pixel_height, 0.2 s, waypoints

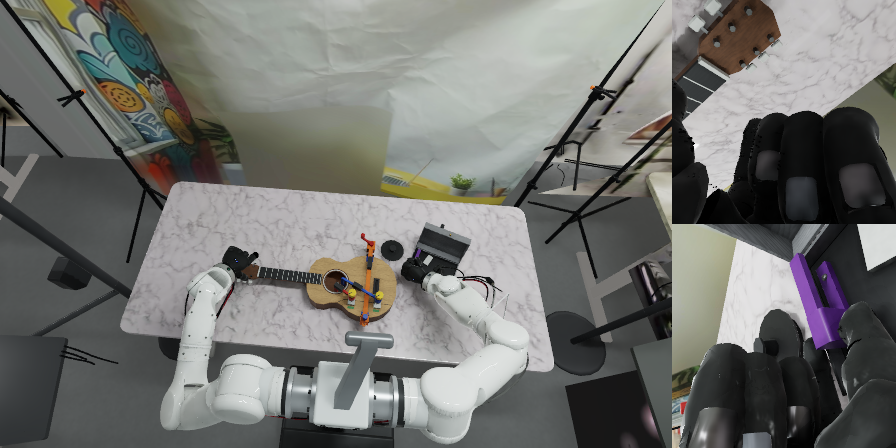R 319 1382 607, 24 84 49, 91 -2 -42, 24, tips 19 -137 207, 31 -155 192, 12 -122 113, 25 -126 115, 25 -115 98. L -327 1241 531, 10 99 -1, 13 0 99, 56, tips -30 132 197, -19 197 201, -9 130 109, -4 126 98, 9 126 85. Camera 1416, 0 87 50, 100 0 0

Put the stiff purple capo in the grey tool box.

R414265033500500500505i500500500 L244268175500500500503t500500500i500500500r500500500
